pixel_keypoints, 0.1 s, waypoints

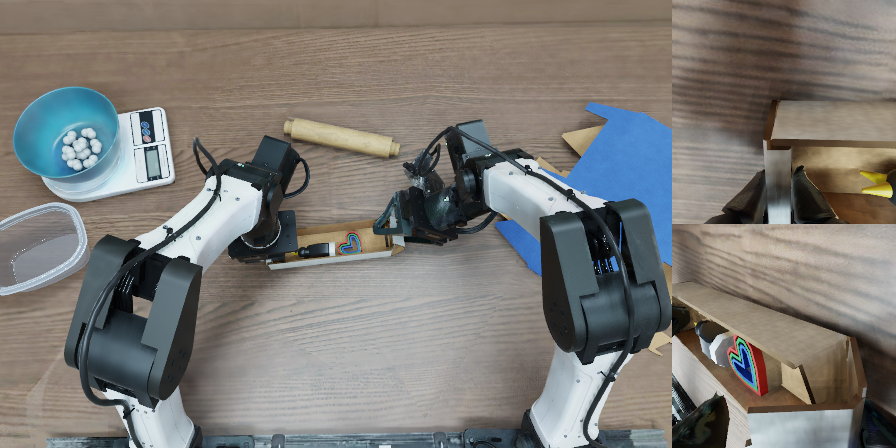R 87 12 907, -72 32 62, 69 22 69, 53. L -109 47 918, 1 37 93, 99 -10 3, 8. Camera 900, -1 -36 -93

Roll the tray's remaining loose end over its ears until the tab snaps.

R616472498539504498565517496 L422501501440542500426543501
